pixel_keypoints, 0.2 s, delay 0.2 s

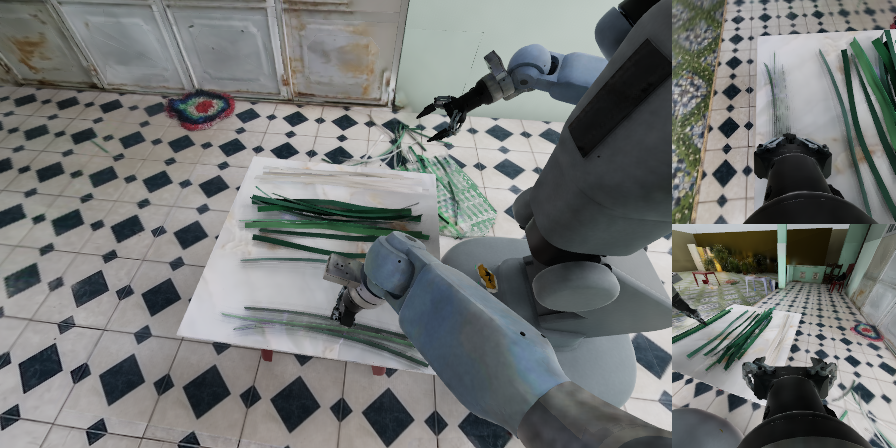R 245 -270 924, -81 43 39, -14 -80 58, 103. L -8 210 722, -34 50 79, 21 -78 59, 2. Camera 722, 0 -60 -80

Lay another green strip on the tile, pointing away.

L517605467497628469496637474
